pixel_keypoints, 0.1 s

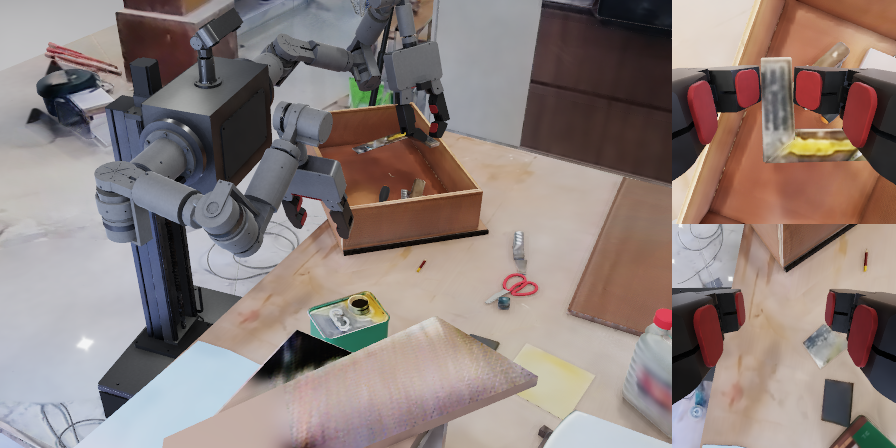R -35 2 1893, 17 50 85, 93 21 -30, 106. L 279 -259 2278, 20 94 29, -85 32 -43, 12. Camera 1277, 0 -83 -56

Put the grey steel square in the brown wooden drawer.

R478465500 L571317527574375525580373522
